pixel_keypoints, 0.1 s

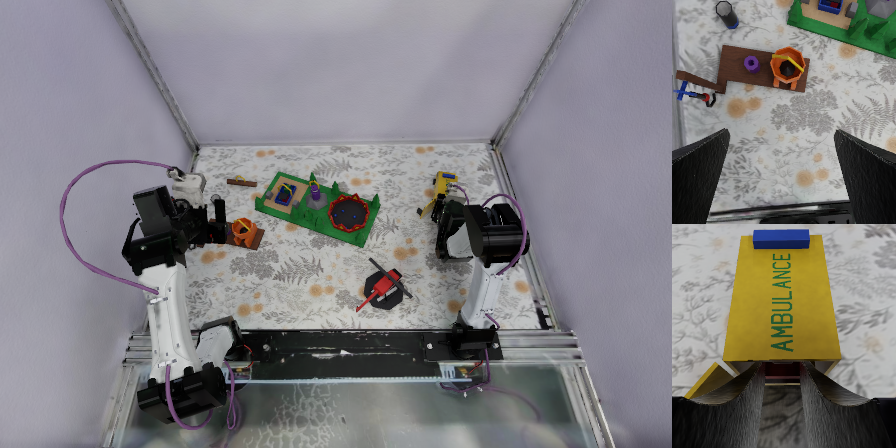R 361 -67 1113, 21 -69 69, 98 18 -12, 30. L -314 4 820, 7 -33 94, 100 6 -6, 88. Camera 965, -2 -51 -86

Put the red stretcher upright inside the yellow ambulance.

R607508500597468501616472499 L349530500396504500352500500
